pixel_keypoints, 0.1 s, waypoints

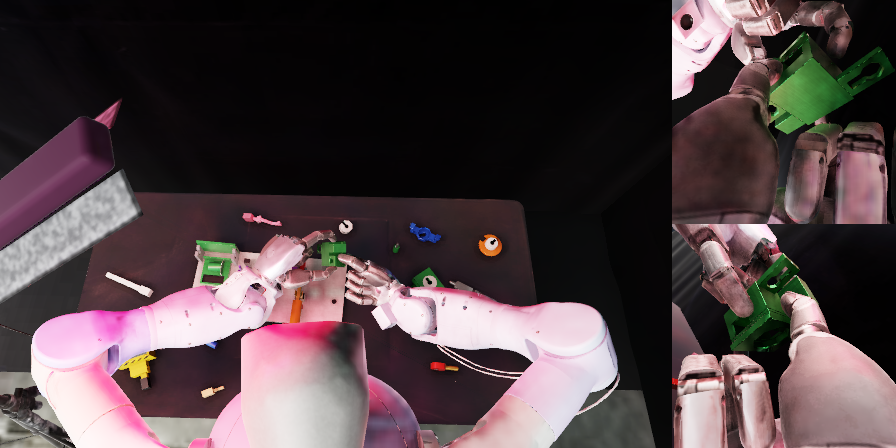R 3 82 1046, -88 -35 -32, 36 -5 -93, 55, tips -57 -57 201, -55 -124 203, -28 -74 101, -8 -76 93, 11 -84 84. L -12 69 1040, 86 1 51, -2 -100 4, 50, tips -53 66 197, -52 129 197, -28 79 96, -7 80 91, 12 87 82. Camera 1201, 0 -41 -91

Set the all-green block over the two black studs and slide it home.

R547579501496554497506555504t501497500i501503500r500500500 L445549501495538500495554502t500500500
